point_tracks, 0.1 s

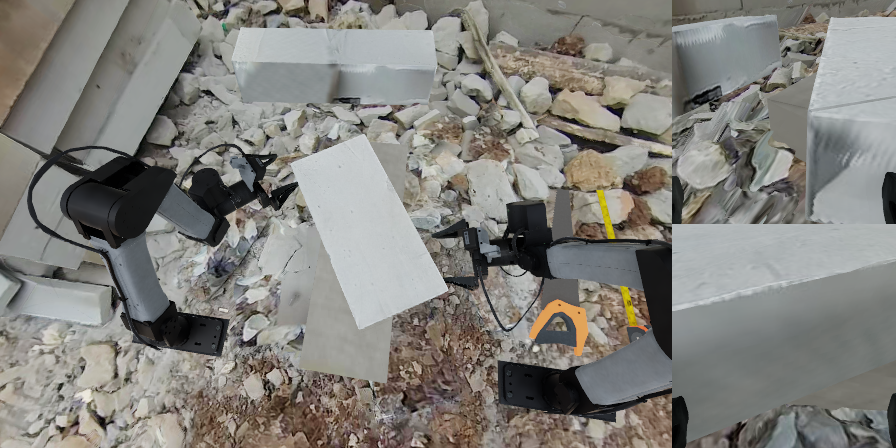R 232 74 689, -93 12 33, 0 -94 35, 98. L -134 -132 778, 81 -51 29, 59 75 -30, 97. Camera 831, -7 -33 -94
0: (500.3, 252.4, 0.649)
1: (443.4, 283.9, 0.669)
2: (437.3, 232.2, 0.709)
10: (239.4, 194.7, 0.743)
11: (295.2, 188.3, 0.760)
12: (270.1, 155.5, 0.796)

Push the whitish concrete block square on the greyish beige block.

0: (482.7, 273.8, 0.626)
1: (419.6, 296.9, 0.654)
2: (422.9, 242.5, 0.686)
10: (255.4, 173.5, 0.768)
11: (309.3, 178.9, 0.772)
12: (293.8, 141.2, 0.809)
